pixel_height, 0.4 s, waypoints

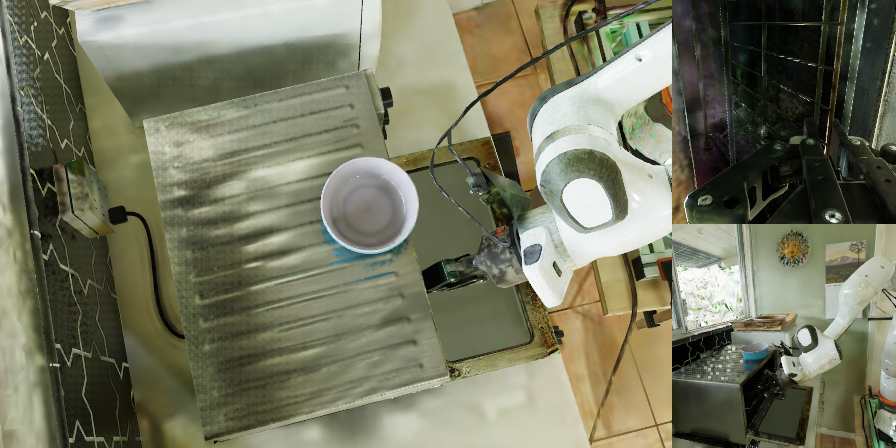R 106 1005 182, -81 54 -22, 52 84 13, 14. Camera 1153, 0 96 26, 100 0 0

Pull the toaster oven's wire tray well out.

R476273149500502500486
